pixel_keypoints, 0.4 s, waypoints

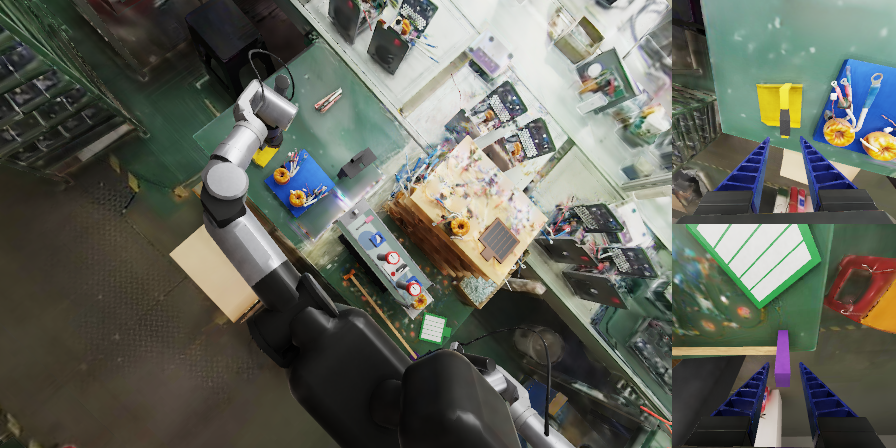R 325 523 1002, -31 23 92, 62 78 2, 45. L -251 -287 919, -29 -2 96, 76 60 24, 45. Camera 1058, 16 -10 -98

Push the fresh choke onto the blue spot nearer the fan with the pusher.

R606719512580697510588714510 L429359500436386501419364498
